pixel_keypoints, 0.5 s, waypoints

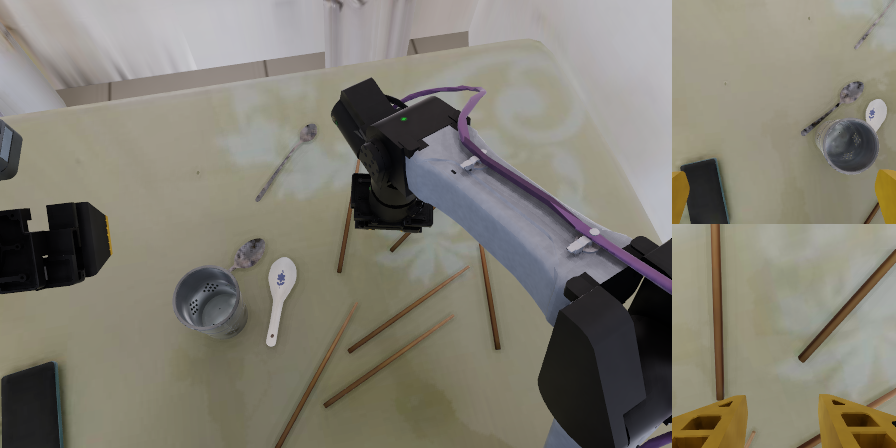R 71 -6 665, 2 29 96, 100 6 -4, 32. L -272 16 424, -3 -6 100, 99 -11 2, 93. Camera 698, 0 -40 -92

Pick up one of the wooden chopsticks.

R512448632496499604525506603
